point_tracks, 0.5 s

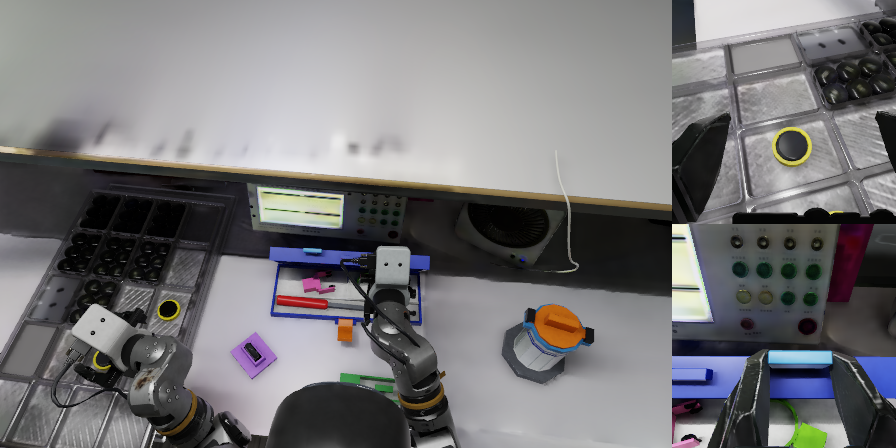R 87 58 806, 6 -57 82, 100 5 -3, 32. L -372 183 733, -83 0 56, 36 -76 54, 81. Camera 820, 1 -58 -82
0: (389.2, 307.7, 0.708)
1: (371.6, 256.7, 0.807)
2: (402.0, 258.4, 0.805)
10: (143.9, 353.1, 0.666)
11: (117.4, 313.5, 0.760)
12: (76.2, 371.6, 0.705)

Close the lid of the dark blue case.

0: (385.7, 343.7, 0.706)
1: (369.4, 286.8, 0.803)
2: (398.3, 288.6, 0.802)
10: (144.1, 353.3, 0.667)
11: (117.6, 313.6, 0.761)
12: (76.2, 372.0, 0.706)
